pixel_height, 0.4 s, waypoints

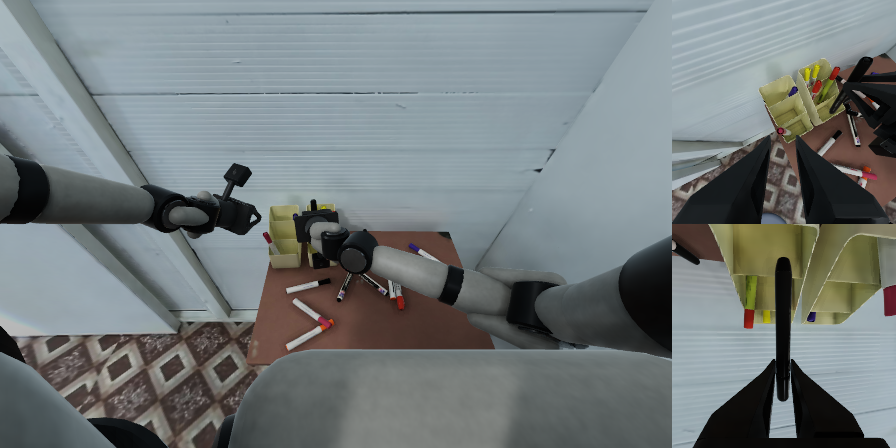R -58 471 489, -15 42 89, -99 0 -17, 18. L -209 441 455, 31 71 64, 90 0 -44, 29. Base. Camera 665, 0 72 70, 100 0 0

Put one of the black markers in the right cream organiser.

R311215192512494495482 L253217225500500500501 B500500500
